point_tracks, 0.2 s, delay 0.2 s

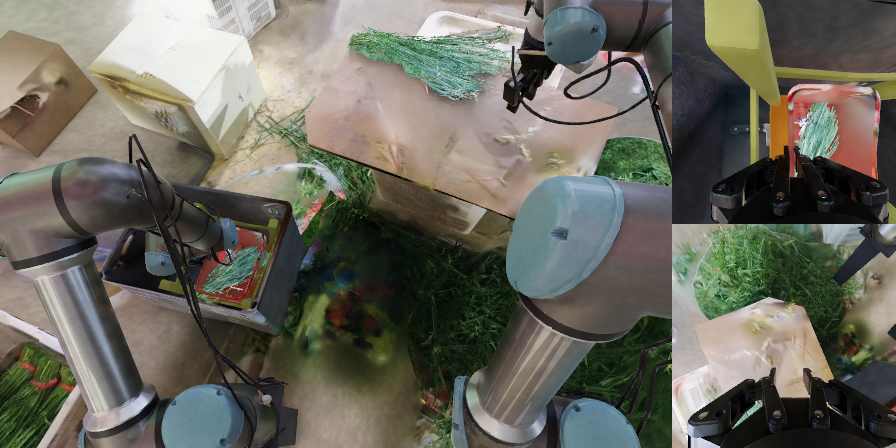R 391 -261 876, 10 45 89, -78 59 -21, 47. L -400 98 1288, 16 45 88, 96 13 -24, 10. Camera 935, -11 -45 -89
0: (539.7, 54.5, 0.770)
1: (531.5, 92.4, 0.883)
2: (510.0, 109.2, 0.869)
10: (189.0, 239.3, 1.183)
11: (211.6, 256.2, 1.285)
12: (203.0, 254.7, 1.292)

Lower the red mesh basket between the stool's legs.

0: (539.6, 54.5, 0.770)
1: (531.4, 92.5, 0.883)
2: (510.1, 109.1, 0.869)
10: (190.6, 240.6, 1.193)
11: (214.2, 257.4, 1.294)
12: (202.4, 255.4, 1.304)
